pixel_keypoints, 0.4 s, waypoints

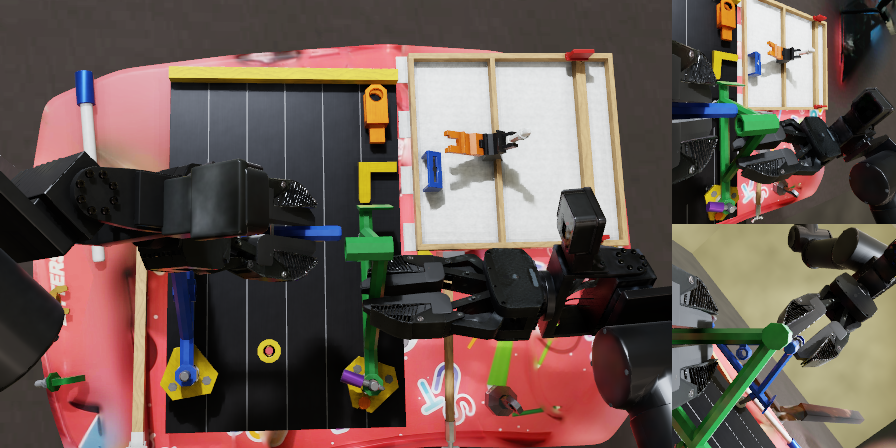R 40 73 729, -100 1 -7, -6 -69 72, 14. L -31 8 672, 65 9 76, 2 99 -13, 14. Camera 858, 8 -14 -99

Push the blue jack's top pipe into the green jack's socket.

R656605500540619507539597493 L366520496467550498467517496
